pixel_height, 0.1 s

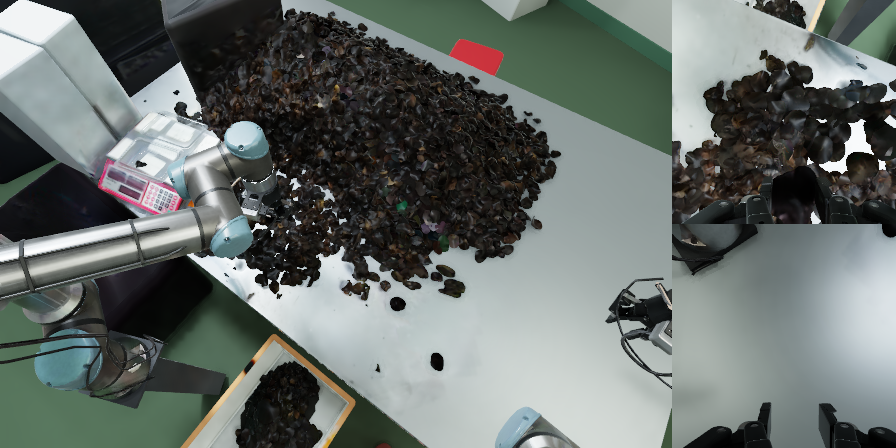R 621 779 142, 0 100 0, -69 0 73, 42. L -169 830 441, 0 100 0, -97 1 26, 38. Camera 1018, 0 89 45, 100 0 0

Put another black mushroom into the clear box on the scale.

R622326239500500500499 L238197193500503501499
